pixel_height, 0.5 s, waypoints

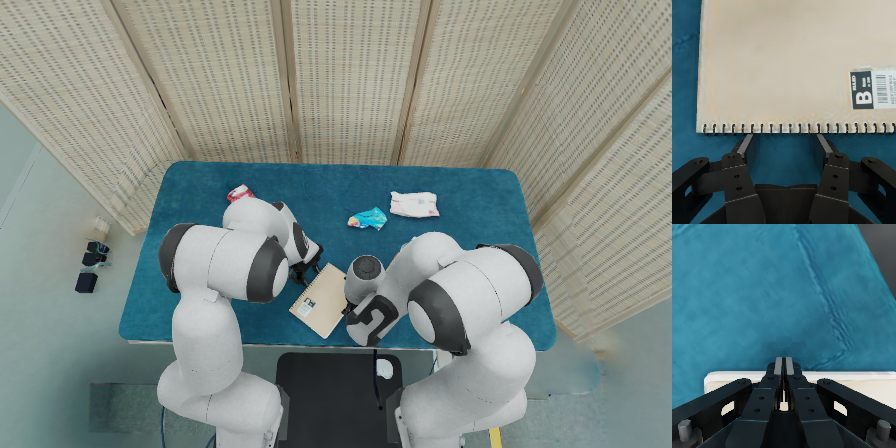R 67 1197 387, -5 100 3, -60 0 -80, 1. L -77 1209 494, 28 94 -21, -60 0 -80, 50. Camera 1228, 1 87 50, 100 -1 0

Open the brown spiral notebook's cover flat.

R354306031500500500499 L310276014500500501501
